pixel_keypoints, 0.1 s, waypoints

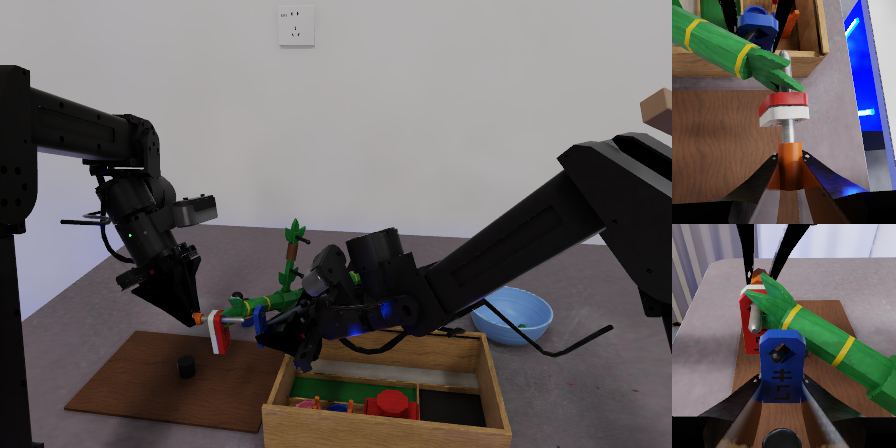R -90 143 604, -91 27 31, 19 -37 91, 23. L -189 119 594, 46 88 6, -16 15 -98, 13. Camera 478, 0 -93 -38

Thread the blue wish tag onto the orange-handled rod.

R509641479418687471425663458 L310514501352640514359632492
